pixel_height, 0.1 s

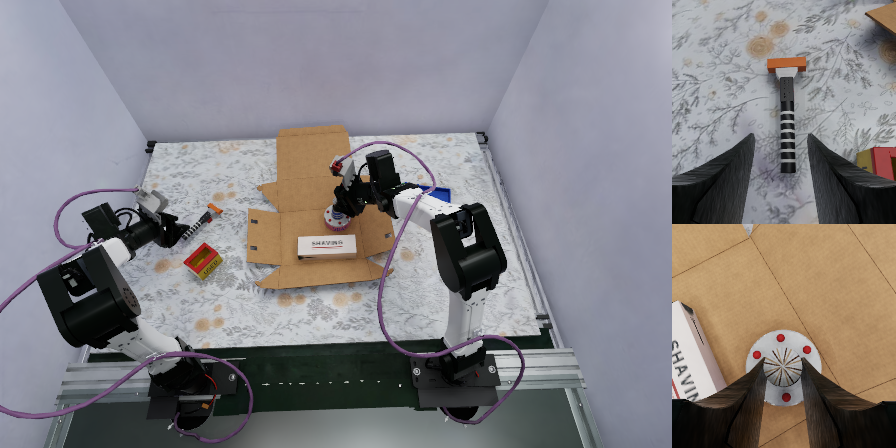R 0 824 575, -78 52 34, 41 1 91, 26. L -427 828 519, 51 37 78, 81 8 -57, 42. Camera 913, 0 85 53, 100 1 0

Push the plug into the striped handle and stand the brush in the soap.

R338206080500500500474 L180222085500500500501
